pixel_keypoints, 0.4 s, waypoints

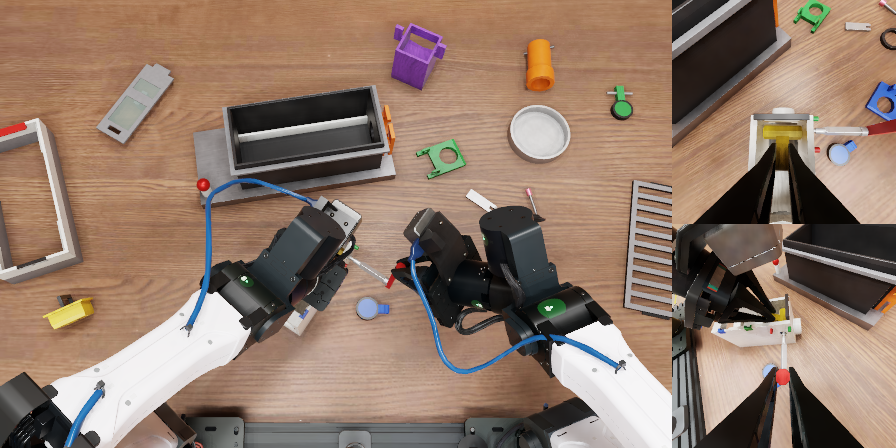R 89 62 809, -71 -8 70, 54 -71 46, 13. L -18 43 846, 28 -17 94, 83 54 -15, 13. Camera 895, 1 -31 -95

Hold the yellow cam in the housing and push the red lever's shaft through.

R641588500558576504566559497 L457579500493552501481540499
